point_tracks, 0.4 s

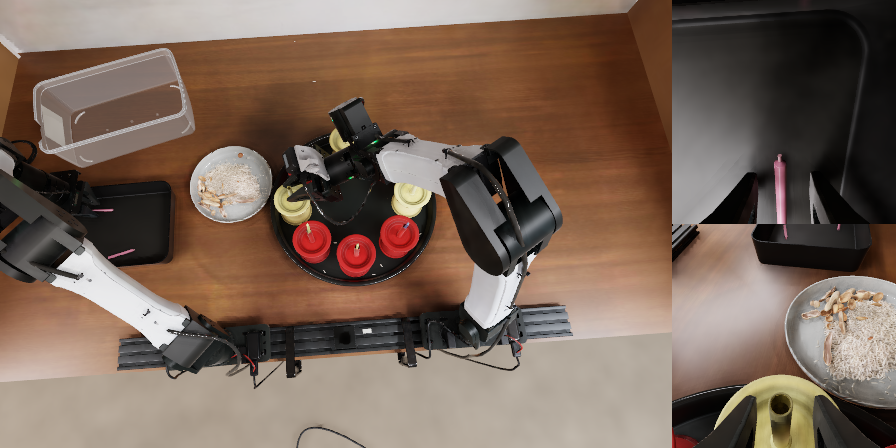R -87 -66 755, -86 36 36, -26 -91 31, 29. L -541 -33 849, 16 30 94, -3 -95 30, 24. Camera 812, -1 -29 -96
0: (344.8, 165.1, 0.713)
1: (294.6, 201.9, 0.748)
2: (289.1, 179.6, 0.763)
10: (43.6, 188.4, 0.736)
11: (92.8, 200.0, 0.855)
12: (89.6, 218.5, 0.842)

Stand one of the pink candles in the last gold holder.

0: (344.7, 165.2, 0.713)
1: (293.2, 196.6, 0.752)
2: (290.4, 185.0, 0.760)
10: (45.3, 189.3, 0.738)
11: (93.3, 206.0, 0.854)
12: (91.8, 214.5, 0.847)
